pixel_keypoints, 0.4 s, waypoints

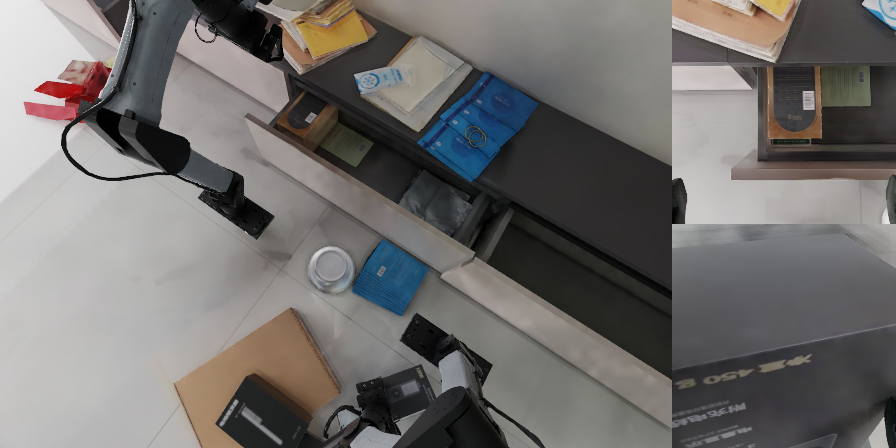R 119 454 784, 31 23 92, -32 -89 32, 94. L -159 -376 649, 27 -10 96, 83 53 -18, 98. Camera 959, 0 -31 -95

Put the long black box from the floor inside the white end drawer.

R523731511547760490530694508 L389184500447250500403214500
